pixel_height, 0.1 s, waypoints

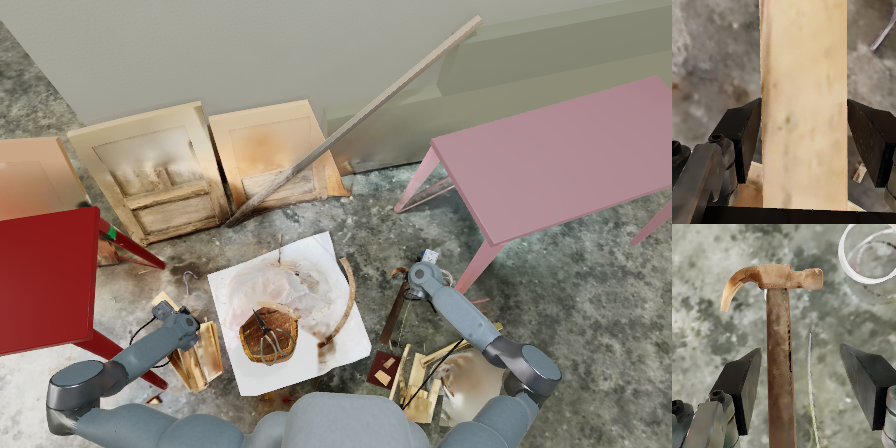R 304 1386 461, 11 96 27, 92 0 -39, 51. L -540 1448 352, -37 86 35, 67 -1 74, 50. Camera 1544, 1 90 44, 100 -2 0

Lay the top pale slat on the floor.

R416282158500500500501 L164302076501491501487
